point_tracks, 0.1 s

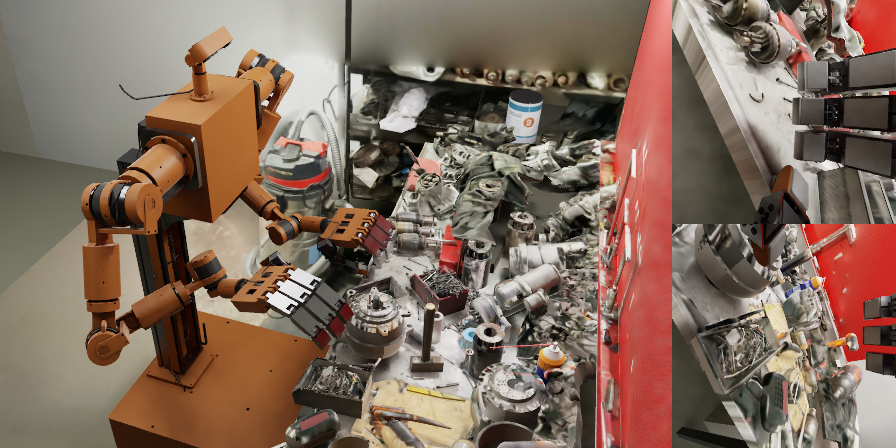R -40 206 1597, 60 63 48, -3 -59 81, 114, tips -129 -32 146, -226 -161 109, -205 -195 105, -177 -220 91. L 107 129 2021, 39 72 57, 91 -40 -11, 18, tips -135 68 120, -115 88 118, -91 113 118, -68 137 107. Camera 1281, 0 -83 -56
0: (285.8, 282.3, 1.539)
1: (319.0, 333.8, 1.543)
2: (318.7, 293.5, 1.651)
3: (-0.129, -0.032, 0.146)
4: (-0.226, -0.161, 0.109)
5: (-0.205, -0.195, 0.105)
6: (-0.177, -0.220, 0.091)
10: (357.2, 238.9, 1.952)
11: (378.4, 265.4, 2.019)
12: (366.6, 270.5, 2.023)
13: (-0.135, 0.068, 0.120)
14: (-0.115, 0.088, 0.118)
15: (-0.091, 0.113, 0.118)
16: (-0.068, 0.137, 0.107)

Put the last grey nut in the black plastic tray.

0: (285.9, 282.3, 1.539)
1: (319.0, 333.9, 1.543)
2: (318.7, 293.6, 1.651)
3: (-0.130, -0.032, 0.146)
4: (-0.225, -0.161, 0.110)
5: (-0.204, -0.194, 0.105)
6: (-0.176, -0.220, 0.091)
10: (356.3, 239.9, 1.954)
11: (378.3, 267.2, 2.017)
12: (362.4, 272.3, 2.026)
13: (-0.135, 0.066, 0.123)
14: (-0.126, 0.098, 0.123)
15: (-0.102, 0.124, 0.123)
16: (-0.078, 0.148, 0.112)
